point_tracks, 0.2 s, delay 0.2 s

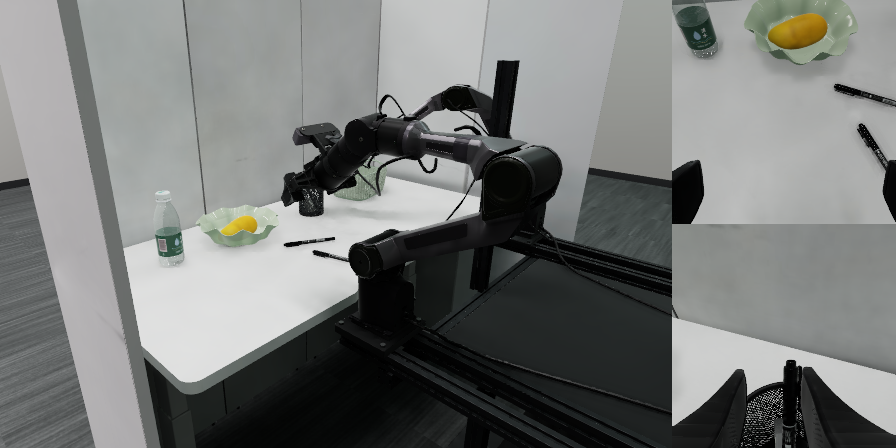R -79 -176 1378, -88 22 42, 35 -29 89, 27. L -54 -61 889, -49 38 78, 77 -24 60, 97. Camera 490, 0 -93 -36
0: (345.0, 154.9, 1.328)
1: (306.9, 167.6, 1.357)
2: (313.1, 164.8, 1.399)
10: (338.8, 163.4, 0.795)
11: (331.5, 187.1, 0.924)
12: (283.5, 199.0, 0.854)

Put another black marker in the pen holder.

0: (363.5, 137.3, 1.297)
1: (324.3, 150.9, 1.328)
2: (330.4, 148.6, 1.371)
10: (323.6, 148.6, 0.852)
11: (323.2, 183.4, 0.966)
12: (293.9, 197.6, 0.919)
